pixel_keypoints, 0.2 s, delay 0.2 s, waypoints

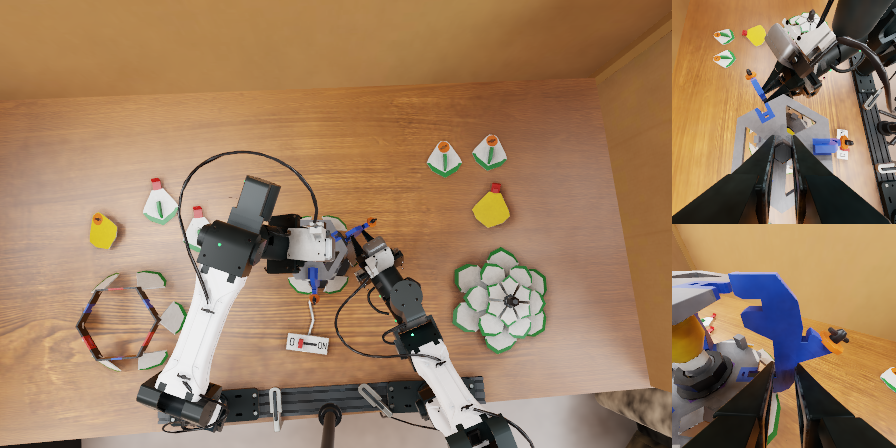R 50 28 962, -49 -79 35, 86 -51 6, 19. L -43 46 866, 61 13 78, -1 99 -15, 16. Camera 1115, 1 -12 -99

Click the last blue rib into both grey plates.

R552589492518519489526512488 L432528499477548500478525499
